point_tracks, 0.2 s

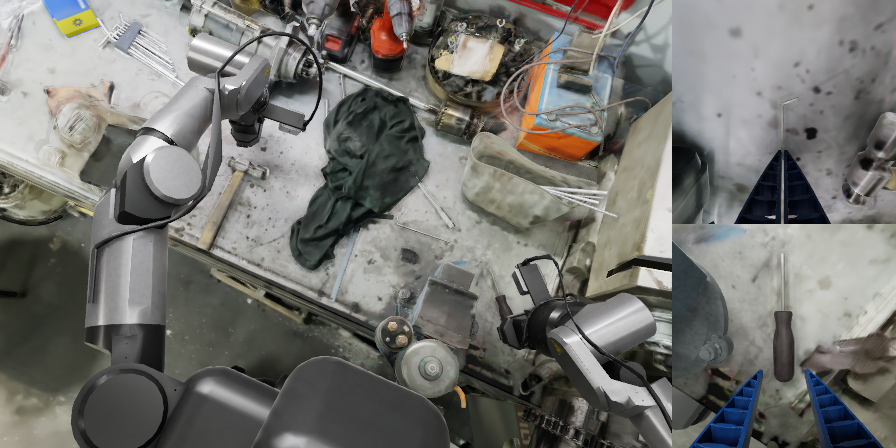R 338 192 932, -4 14 99, 96 -25 8, 42. L -177 -193 1078, 0 22 98, -15 96 -22, 2. Camera 996, 0 -27 -96
0: (546.7, 331.1, 0.814)
1: (501.8, 331.2, 0.930)
2: (532.9, 322.3, 0.935)
10: (243.5, 109.8, 0.961)
11: (252.8, 139.1, 1.076)
12: (254.7, 129.8, 1.081)

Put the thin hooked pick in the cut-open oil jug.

0: (546.8, 331.3, 0.814)
1: (501.9, 331.3, 0.930)
2: (532.9, 322.4, 0.935)
10: (242.5, 107.1, 0.950)
11: (252.0, 136.9, 1.065)
12: (253.8, 128.2, 1.069)
